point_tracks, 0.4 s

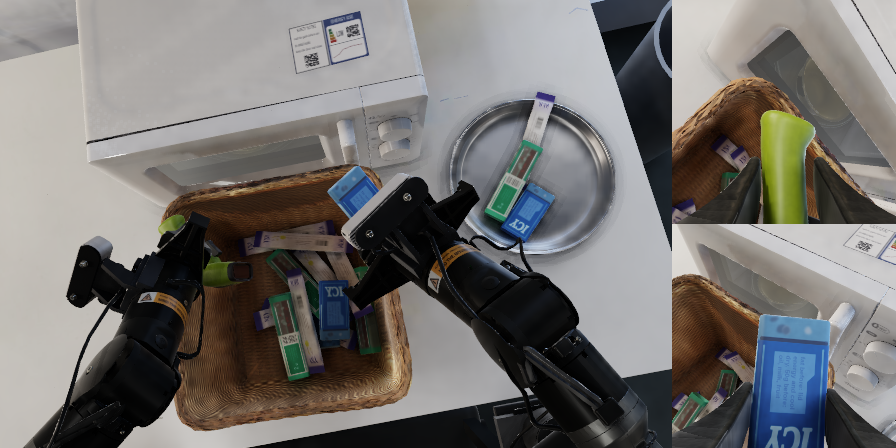R 43 -8 610, -46 -38 80, 74 -67 11, 43. L -178 23 663, -1 -50 87, 47 -77 -44, 31. Camera 889, -10 -21 -97
0: (443.5, 265.3, 0.514)
1: (354.4, 236.3, 0.607)
2: (396.9, 197.7, 0.614)
10: (158.7, 307.3, 0.559)
11: (193.5, 226.8, 0.652)
12: (178.3, 259.3, 0.674)

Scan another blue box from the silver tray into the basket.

0: (369.8, 307.6, 0.519)
1: (292.9, 252.0, 0.603)
2: (340.4, 224.2, 0.612)
10: (158.6, 307.4, 0.559)
11: (188.7, 236.9, 0.659)
12: (182.8, 249.6, 0.667)
